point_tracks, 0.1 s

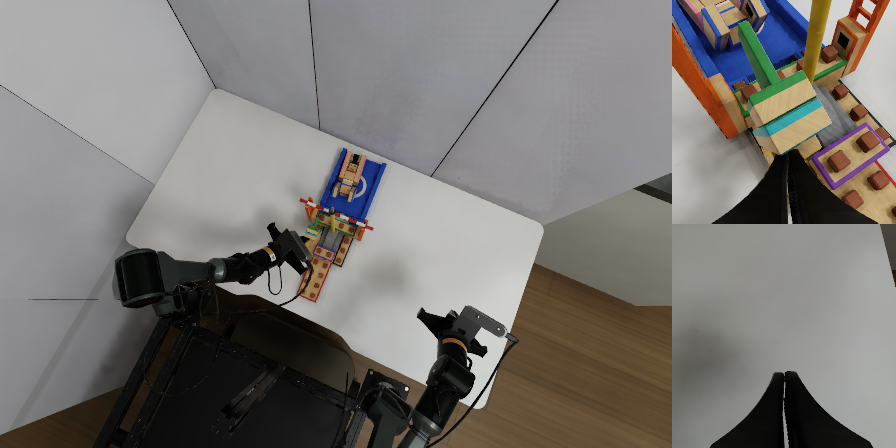R 276 218 883, 28 -28 92, 85 51 -11, 0. L -90 46 1067, 61 -29 74, 59 79 -17, 0. Camera 1151, 0 -22 -97
0: (452.0, 344.7, 0.773)
1: (448.2, 313.4, 0.885)
2: (455.6, 317.9, 0.882)
10: (274.1, 254.5, 0.979)
11: (306.6, 242.7, 1.066)
12: (302.6, 237.1, 1.069)

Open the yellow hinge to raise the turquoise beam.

10: (275.6, 252.3, 0.970)
11: (309.3, 239.3, 1.053)
12: (305.3, 233.7, 1.056)
